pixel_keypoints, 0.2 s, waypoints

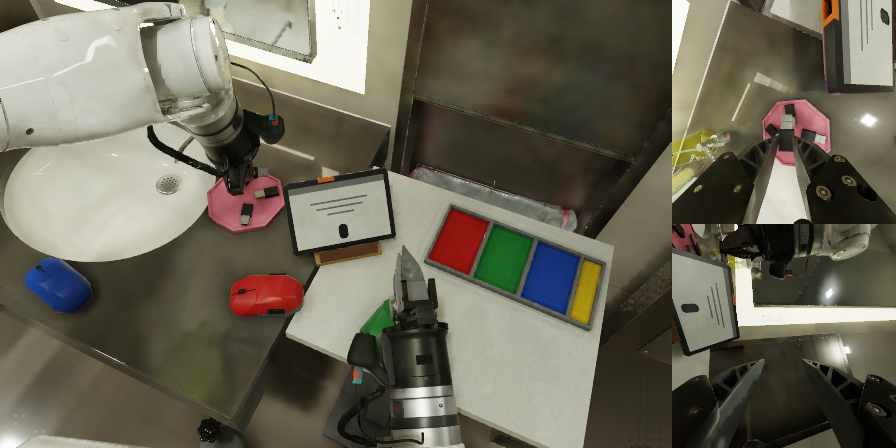R 84 44 619, -7 -94 33, 2 -33 -94, 40. L -144 -86 799, 8 29 95, 13 94 -30, 17. Camera 705, 0 -57 -83

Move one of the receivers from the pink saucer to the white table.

R578700500563562503570541497 L399365488418425494420406487
